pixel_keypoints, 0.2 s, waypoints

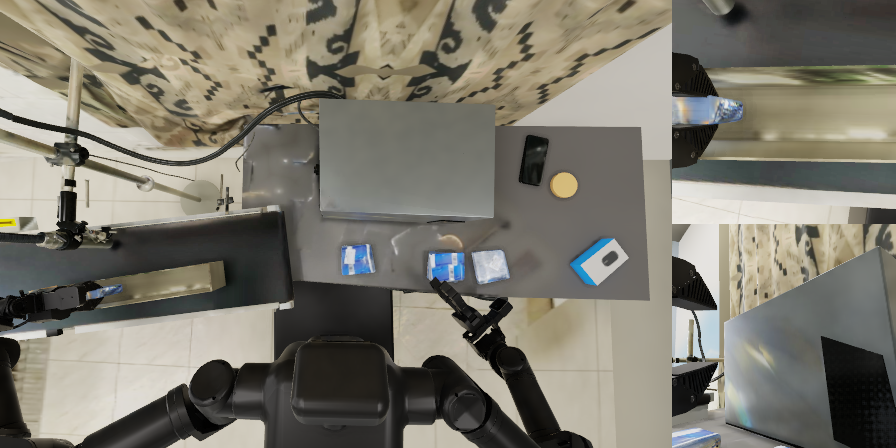R 307 178 917, -66 -74 -14, -17 -4 98, 50. L -695 202 889, -2 5 100, 14 99 -5, 22. Camera 1089, 1 -5 -100

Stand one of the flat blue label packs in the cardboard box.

R626631500609594495595585504 L227616505263609505263599504
